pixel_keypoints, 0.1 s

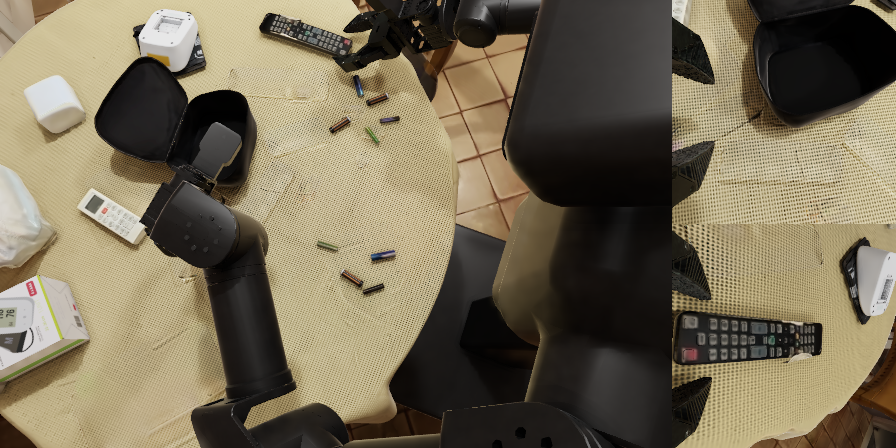R 6 -398 1068, -72 -9 69, 33 -92 22, 72. L -235 -31 869, -10 -3 99, 86 51 10, 55. Camera 955, 0 -24 -97

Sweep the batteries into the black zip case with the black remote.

R544221500 L372421519398459512371421521
